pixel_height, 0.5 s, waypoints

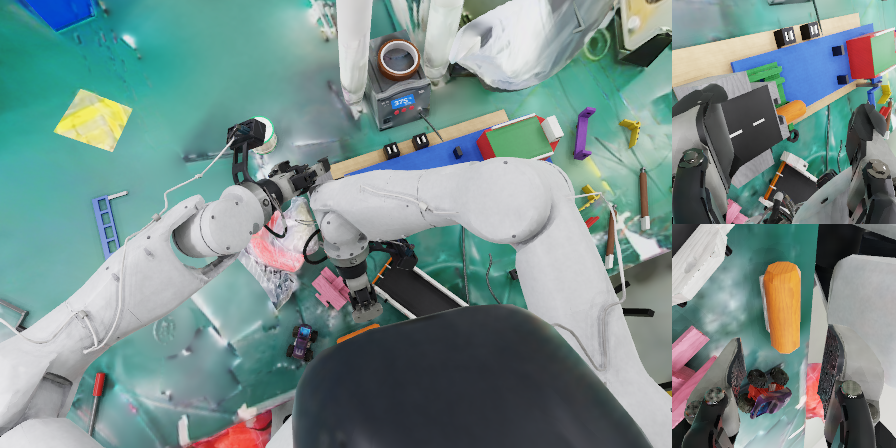R 59 955 43, 24 75 -61, 25 -66 -71, 50. L -49 804 282, 52 61 59, 76 -65 0, 70. Camera 1044, 0 98 22, 100 0 0

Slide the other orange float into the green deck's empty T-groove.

R363310077498498501501 L309170239500500500501
